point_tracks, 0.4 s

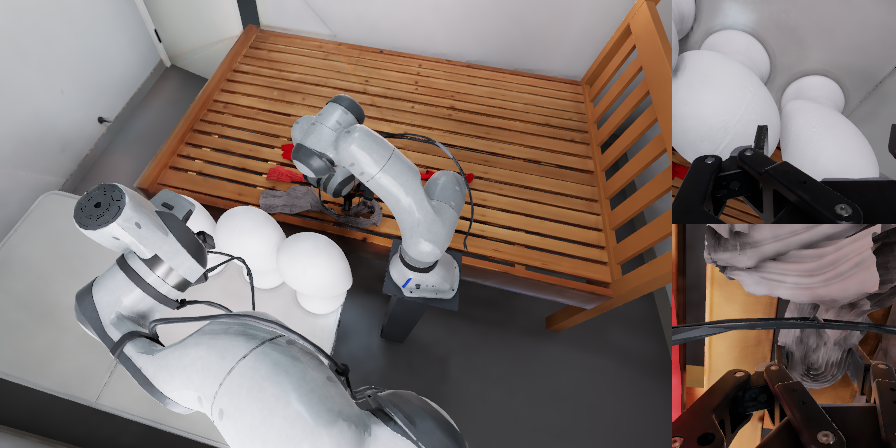R 51 -67 1517, 0 52 85, -13 85 -51, 47. L -332 74 779, -8 29 95, -94 28 -17, 87. Camera 1290, 0 -51 -86
0: (348.6, 191.8, 1.414)
1: (348.8, 202.1, 1.534)
2: (347.0, 214.9, 1.500)
10: (165.2, 244.9, 0.665)
11: (160.9, 264.9, 0.770)
12: (210.2, 250.4, 0.788)

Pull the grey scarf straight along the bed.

0: (353.2, 182.3, 1.347)
1: (352.8, 197.7, 1.457)
2: (351.2, 202.8, 1.444)
10: (165.1, 244.9, 0.665)
11: (160.9, 264.9, 0.770)
12: (210.1, 250.4, 0.788)
